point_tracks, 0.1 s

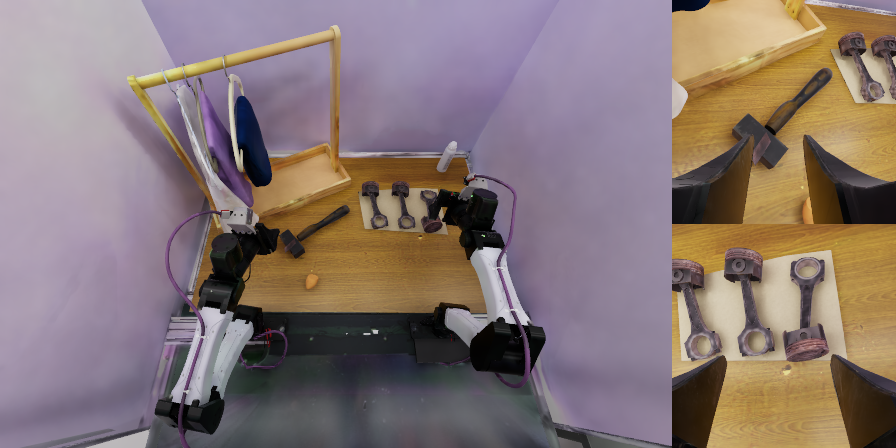R 355 -52 904, -2 -53 85, 99 13 10, 86. L -199 18 830, 27 -68 68, 94 3 -35, 41. Camera 976, 0 -49 -87
0: (459.8, 227.8, 0.802)
1: (429.6, 205.8, 0.898)
2: (460.3, 210.0, 0.909)
10: (250.1, 261.1, 0.749)
11: (278.3, 230.4, 0.819)
12: (260.9, 229.7, 0.840)

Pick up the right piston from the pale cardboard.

0: (461.8, 219.9, 0.803)
1: (429.4, 205.3, 0.910)
2: (460.4, 207.3, 0.918)
10: (250.0, 260.6, 0.775)
11: (281.5, 235.9, 0.850)
12: (265.1, 231.9, 0.870)
